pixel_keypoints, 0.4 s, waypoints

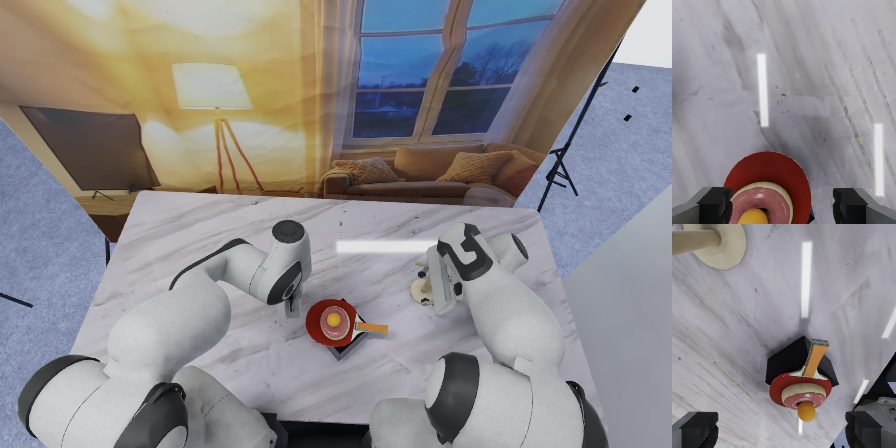R 241 174 1055, -63 44 64, -1 82 -57, 71. L -106 176 1045, -2 57 82, 1 -82 57, 55. Camera 1217, 2 -57 -82

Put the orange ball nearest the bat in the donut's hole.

R623571500585570502589620498 L457565492461576495458617491
